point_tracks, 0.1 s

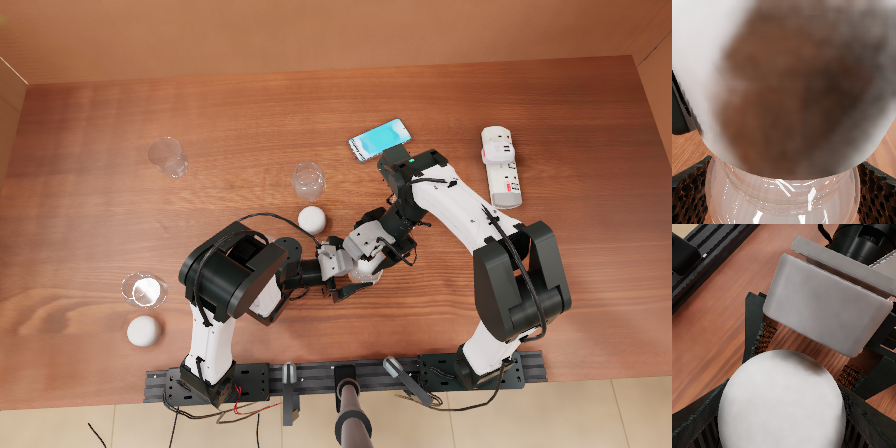R 61 67 843, -47 64 60, -63 -73 28, 60. L 55 89 903, 96 -9 27, 19 92 -34, 76. Camera 930, -1 -33 -94
0: (401.4, 218.2, 0.771)
1: (380.3, 273.4, 0.832)
2: (353.8, 242.8, 0.854)
10: (306.4, 273.3, 0.870)
11: (366.9, 288.3, 0.887)
12: (357.4, 244.8, 0.919)

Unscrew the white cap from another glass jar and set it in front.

0: (411.9, 212.0, 0.755)
1: (386.6, 265.2, 0.820)
2: (363.9, 238.7, 0.837)
10: (306.4, 273.4, 0.870)
11: (366.2, 285.3, 0.889)
12: (358.1, 247.7, 0.917)
